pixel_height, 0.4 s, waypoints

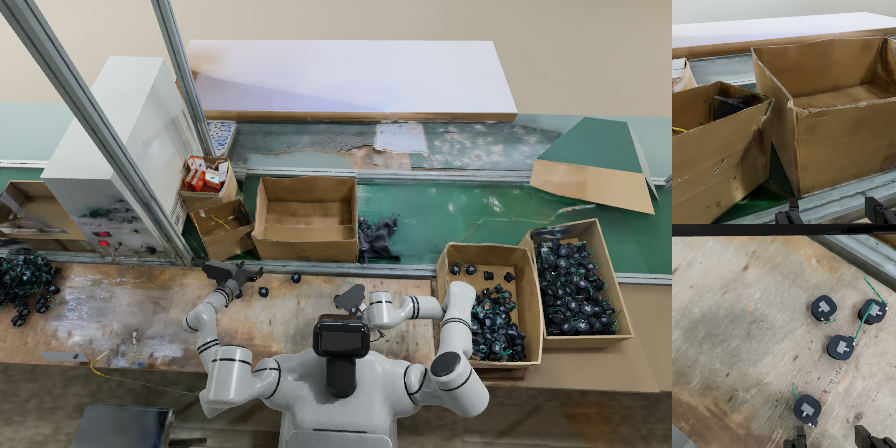R 84 1226 362, -8 99 11, 82 0 58, 50. L -302 1211 585, 24 60 77, 95 2 -31, 66. Camera 1323, 0 85 53, 100 0 0

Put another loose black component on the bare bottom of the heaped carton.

R356336030500499500501
